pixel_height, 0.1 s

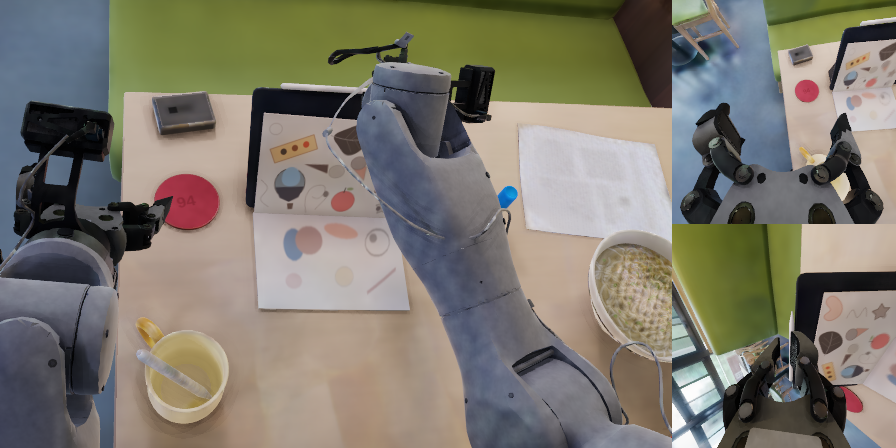R 225 654 585, 15 66 74, 8 73 -67, 13. L -101 618 350, 0 58 82, 100 0 1, 121. Camera 840, 20 85 48, 97 -23 0

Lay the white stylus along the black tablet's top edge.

R393090198508500501501
